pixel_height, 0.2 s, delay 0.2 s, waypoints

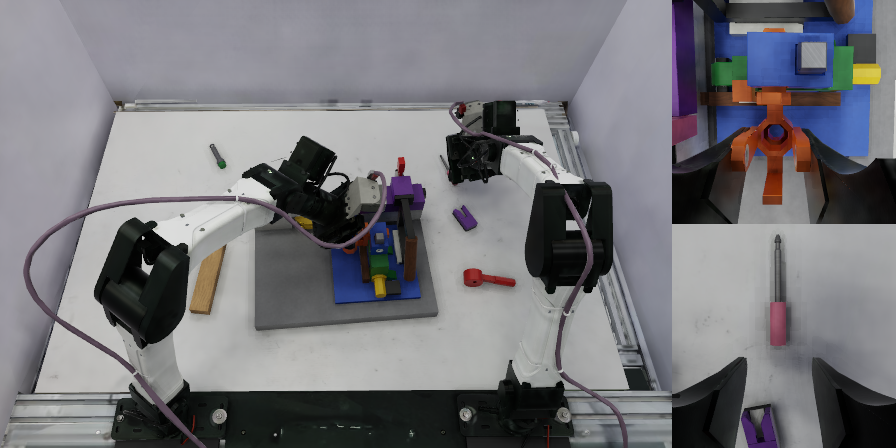R 279 894 675, -18 78 59, 96 3 27, 50. L 25 829 480, 72 69 5, 7 1 -100, 40. Camera 954, 0 86 52, 100 0 0

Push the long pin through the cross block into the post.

R460166066505501500501 L350234125500500500460
